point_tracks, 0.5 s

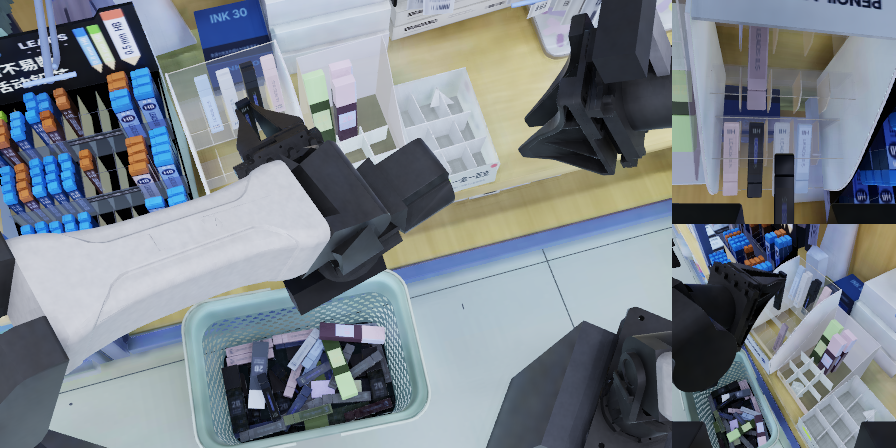R 167 -73 620, -79 2 61, 26 -90 36, 27. L -80 -101 697, -41 -45 79, -87 45 -19, 10. Camera 775, 0 -37 -93
0: (694.1, 120.2, 0.547)
1: (532.7, 160.0, 0.612)
2: (541.7, 112.0, 0.629)
10: (297.4, 165.6, 0.602)
11: (235.0, 122.3, 0.694)
12: (264.2, 108.3, 0.700)

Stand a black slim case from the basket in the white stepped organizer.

10: (292.2, 158.4, 0.611)
11: (233.4, 110.4, 0.701)
12: (256.9, 100.3, 0.706)
